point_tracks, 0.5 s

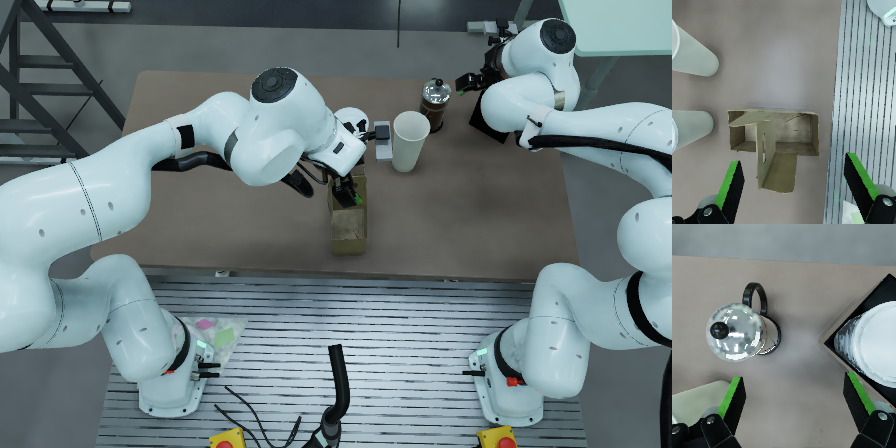R 345 -326 1241, -15 1 99, 99 -7 15, 89. L 37 -84 1026, 37 34 87, 10 91 -40, 89. Camera 1164, 0 -43 -90
0: (500.4, 75.8, 1.123)
1: (456.1, 91.2, 1.233)
2: (498.4, 89.9, 1.250)
10: (331.9, 155.1, 0.922)
11: (357.2, 206.6, 1.004)
12: (351.2, 158.8, 1.048)

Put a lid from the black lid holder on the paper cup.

0: (521.2, 52.5, 1.118)
1: (479.3, 76.8, 1.234)
2: (523.7, 84.7, 1.234)
10: (311.3, 126.3, 0.956)
11: (349.9, 172.4, 1.031)
12: (341.3, 127.7, 1.073)
